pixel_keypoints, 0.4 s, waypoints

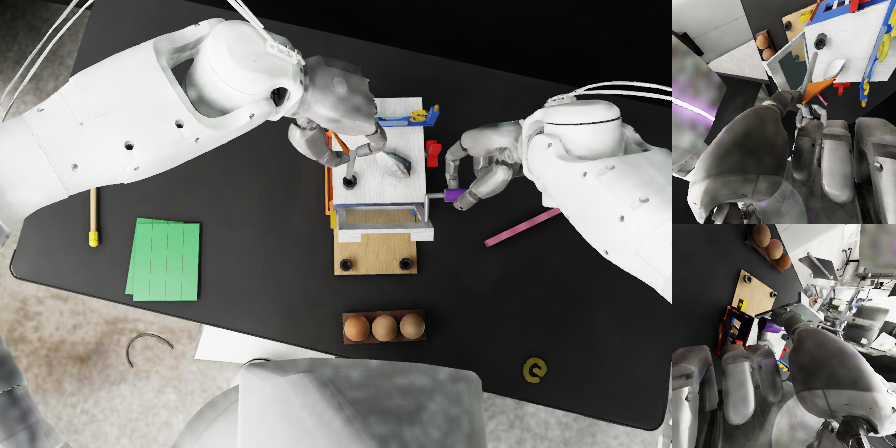R 176 -40 805, -28 65 71, 2 74 -67, 16, tips -43 -82 195, -41 -106 195, -24 -78 96, -5 -82 91, 16 -87 80. L 23 -89 729, 13 38 92, 88 -47 6, 8, tips -40 86 192, -41 101 192, -25 77 99, -5 79 94, 14 83 85. Camera 1012, 0 -15 -99

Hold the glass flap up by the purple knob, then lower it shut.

R659360502618447494620461508t500501500i500500500r500500500 L506322500523395500511405500t500500500
